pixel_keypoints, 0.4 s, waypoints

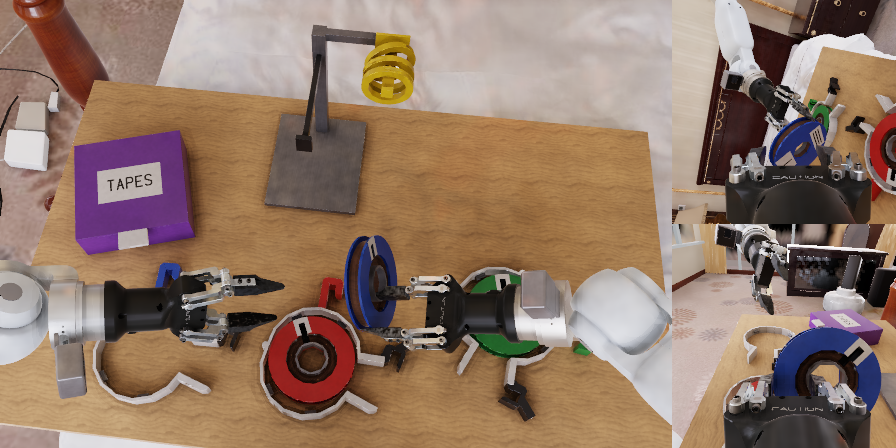R 44 115 856, -90 6 44, 13 -91 40, 43. L -76 94 795, 96 -2 29, -20 67 71, 63. Camera 1072, 0 -44 -90

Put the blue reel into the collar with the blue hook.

R609673486510675471512652451 L339618505439652492446571502
